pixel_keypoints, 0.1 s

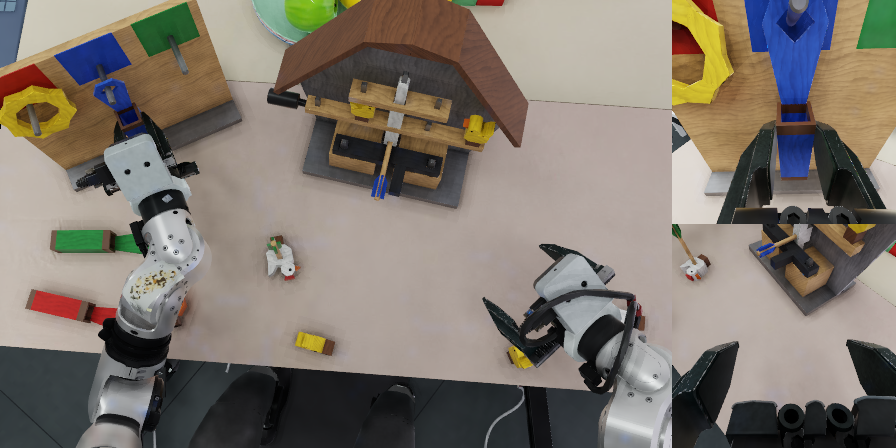R 196 58 683, -50 -47 73, 74 -66 8, 82. L -229 -111 724, -40 -85 35, 92 -38 12, 25. Camera 820, 0 -24 -97

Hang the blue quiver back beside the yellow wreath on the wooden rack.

R773682500647630500718531500 L331487500307349498290358502
